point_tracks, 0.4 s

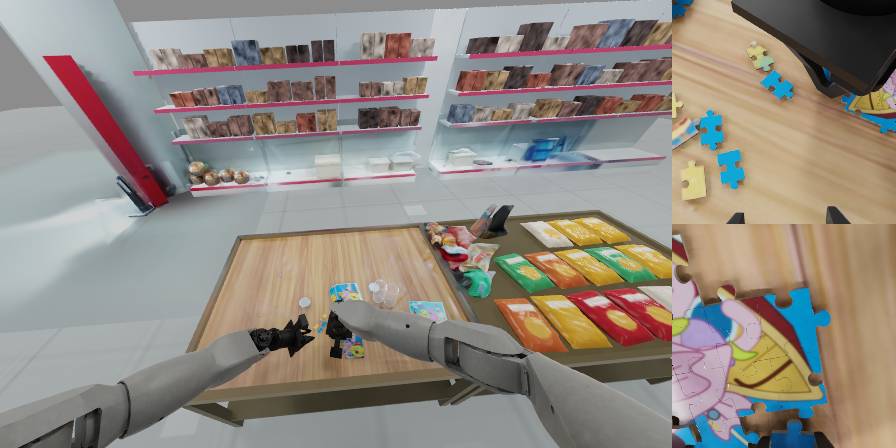R 18 475 855, 4 77 64, -99 -7 15, 15. L -101 435 792, 71 25 66, 46 55 -70, 29. Base. Camera 926, -4 -77 -64
0: (339.5, 323.6, 0.779)
1: (344.5, 337.2, 0.853)
2: (336.2, 335.9, 0.858)
10: (283.1, 338.9, 0.713)
11: (312.5, 341.2, 0.775)
12: (307.8, 329.4, 0.810)
base: (0.000, 0.000, 0.000)

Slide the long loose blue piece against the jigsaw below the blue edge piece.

0: (339.5, 323.5, 0.777)
1: (346.2, 337.4, 0.850)
2: (334.3, 335.5, 0.858)
10: (283.1, 338.9, 0.713)
11: (312.5, 341.2, 0.775)
12: (307.8, 329.3, 0.810)
base: (0.000, 0.000, 0.001)
